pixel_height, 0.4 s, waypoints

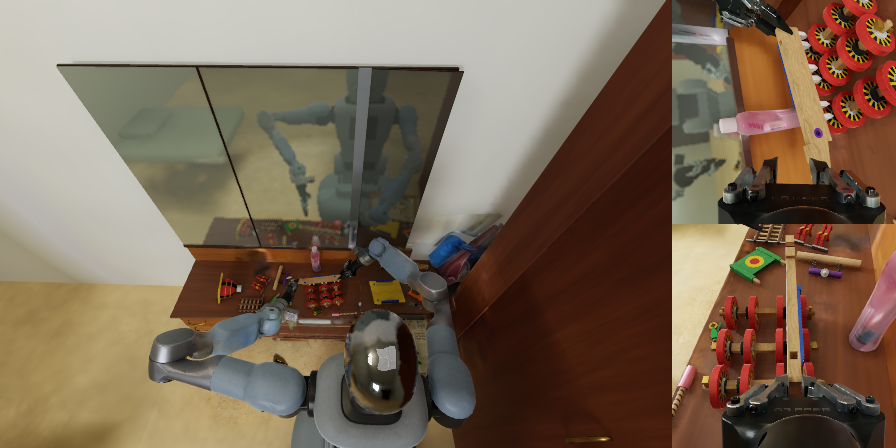R 14 1245 718, -64 77 -9, -13 1 99, 14. L -191 1174 646, 23 49 84, -21 87 -45, 35. Camera 1340, 0 75 66, 100 0 0

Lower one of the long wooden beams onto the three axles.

R339277095500500500486 L304284158490469454499
